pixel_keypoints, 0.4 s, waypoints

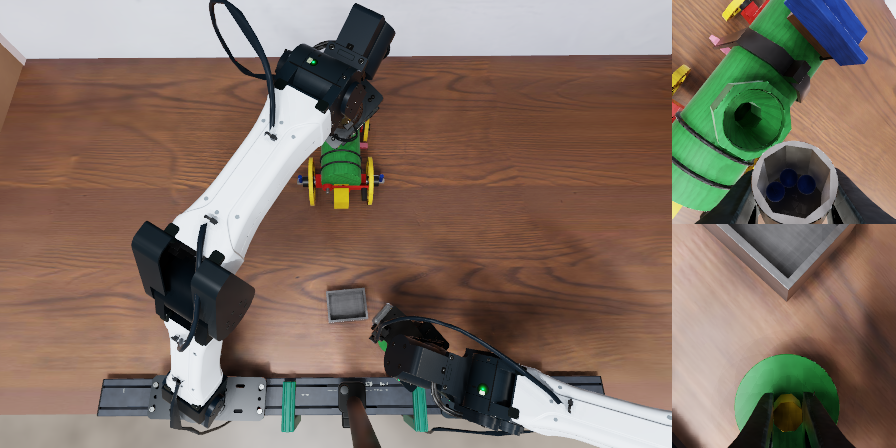R 105 212 718, -35 -3 94, 68 -69 24, 11. L 21 -178 652, 12 -14 98, 70 -69 -19, 31. Camera 794, 0 -34 -94

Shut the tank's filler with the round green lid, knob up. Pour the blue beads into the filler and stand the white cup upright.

R595708500554680502561666498 L513330516528336515512359511
